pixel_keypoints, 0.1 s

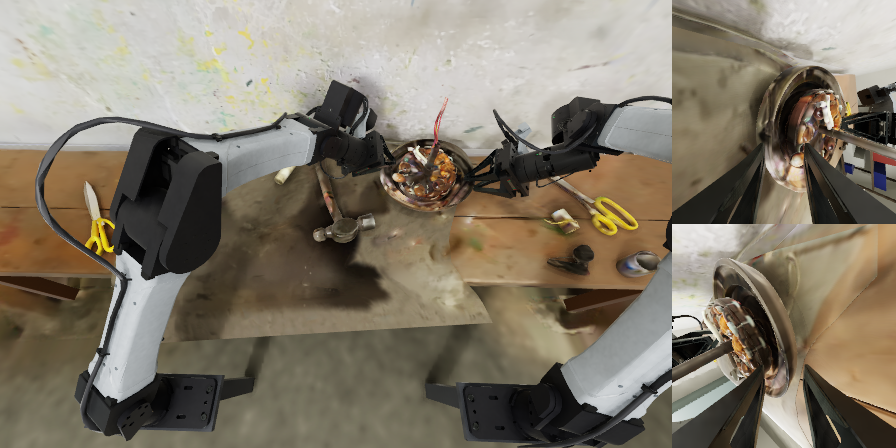R 313 -97 600, -62 13 78, 71 51 48, 41. L 110 -141 620, 73 8 67, 68 -15 -72, 41. Camera 546, -1 -48 -88

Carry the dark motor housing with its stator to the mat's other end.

R692417523626430522637451516 L514403551557418555539428541
